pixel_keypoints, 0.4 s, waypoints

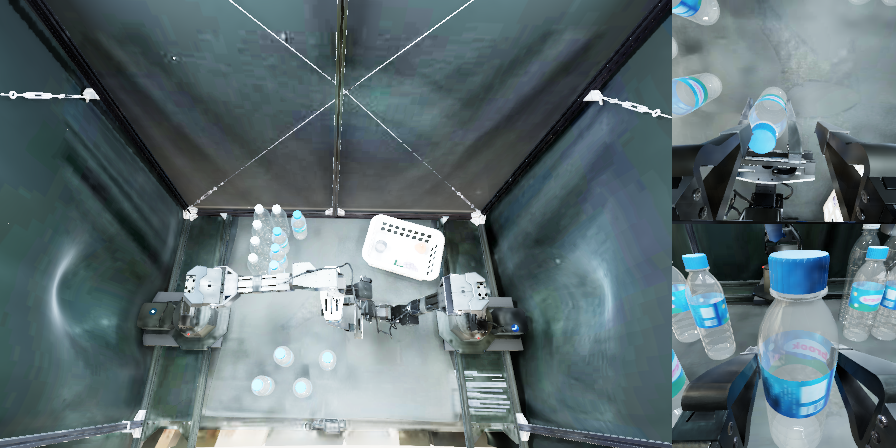R -20 297 1121, -100 -2 1, 2 -90 43, 48. L -22 235 1048, -4 45 89, -3 -89 45, 57. Camera 1252, 2 -45 -90

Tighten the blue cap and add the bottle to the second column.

R528632502492641505492619497 L496605499495599502495641498
